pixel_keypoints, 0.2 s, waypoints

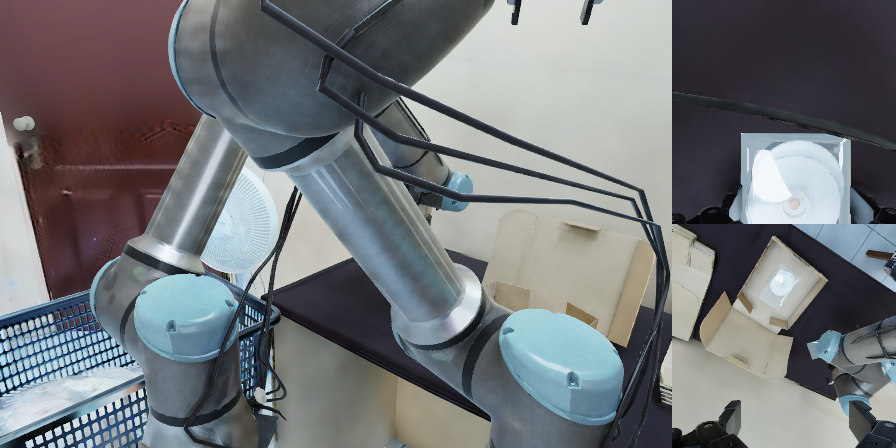R 301 -286 673, 9 69 72, -97 -8 21, 87. L 183 137 1155, -1 95 31, -12 -31 94, 87. Camera 498, 0 -95 -31

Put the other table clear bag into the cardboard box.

R732100500 L577513499571574484579592516
